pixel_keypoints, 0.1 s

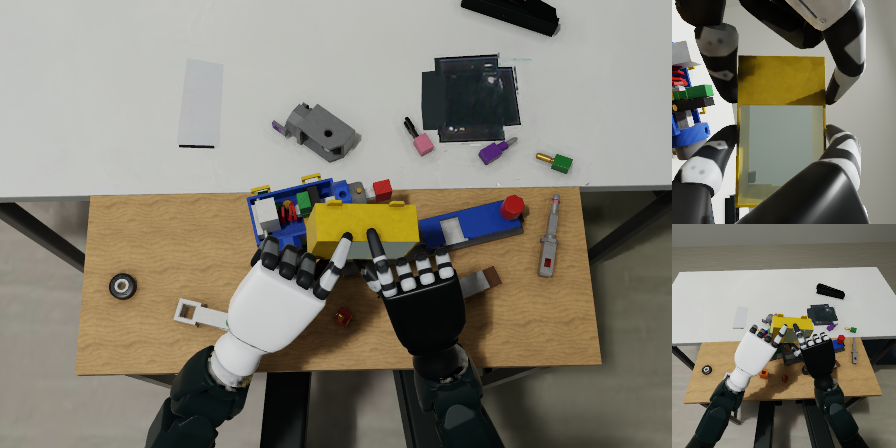R 37 21 797, -53 -83 17, 19 -31 -93, 66, tips 11 54 189, 28 135 188, 7 87 132, -14 98 127, -34 112 121. L 0 26 791, 65 -66 38, 21 -32 -92, 67, tips 8 86 191, -3 153 195, 15 94 146, 37 102 140, 57 114 131. Camera 1017, 0 -29 -96

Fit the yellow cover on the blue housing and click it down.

R590662500527536475535520529r500500500 L426648498504526524497541471t500500500i500500500
